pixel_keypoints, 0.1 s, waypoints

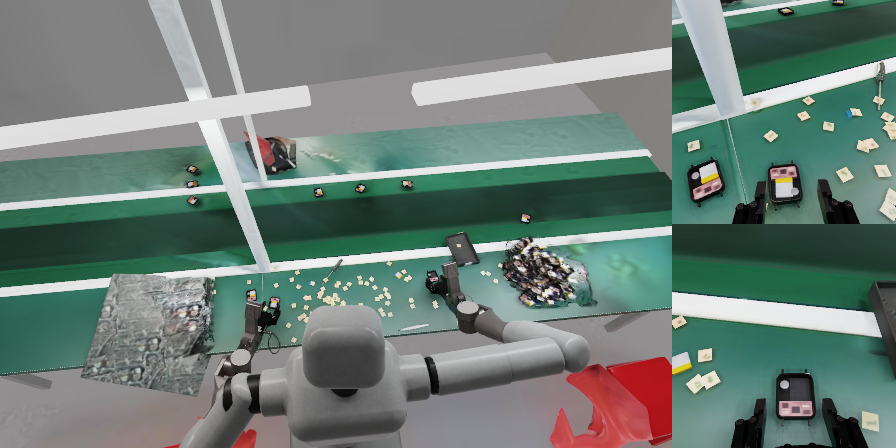R 381 214 1418, -17 -32 93, 97 -20 11, 51. L -235 298 1332, 23 -49 84, 97 19 -16, 46. Camera 1318, -2 -57 -82

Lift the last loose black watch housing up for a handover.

R613606504588586503608579504 L422660500443625501428620499
